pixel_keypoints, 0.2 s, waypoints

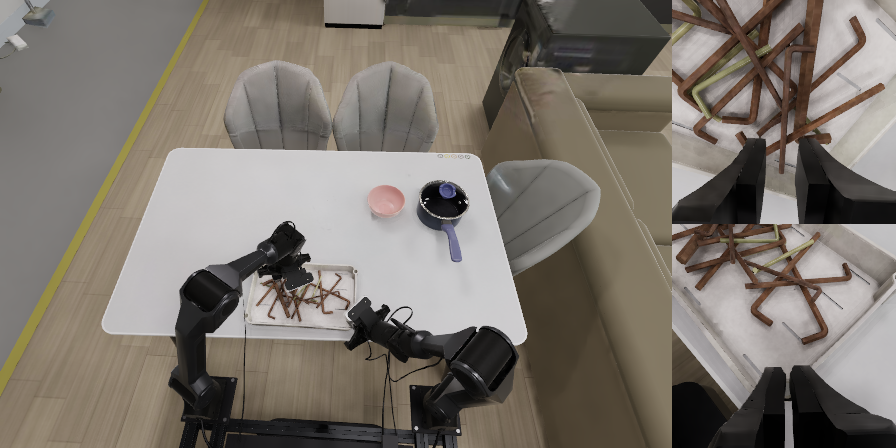R 51 272 1013, -48 0 88, 72 -58 39, 2. L -160 155 1072, -21 53 82, -88 26 -40, 19. Camera 1045, 0 -56 -83

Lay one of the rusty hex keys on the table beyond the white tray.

R542660500514649498521638502 L451550501439581500454574503
